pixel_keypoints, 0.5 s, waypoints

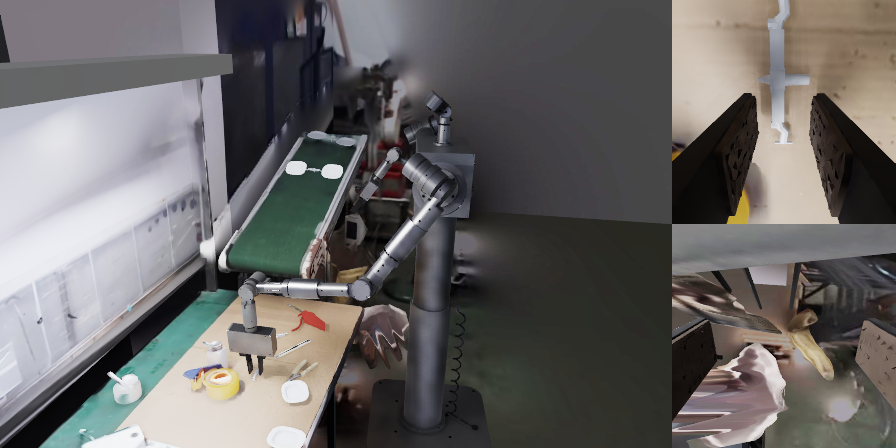R 91 -80 2345, -54 75 38, 16 -35 92, 78. L -264 479 1668, 3 91 42, 97 7 -21, 27. Camera 1053, 0 -94 -34

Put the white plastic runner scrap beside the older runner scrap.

R534444501518479501521469501 L416677500425723500415720499
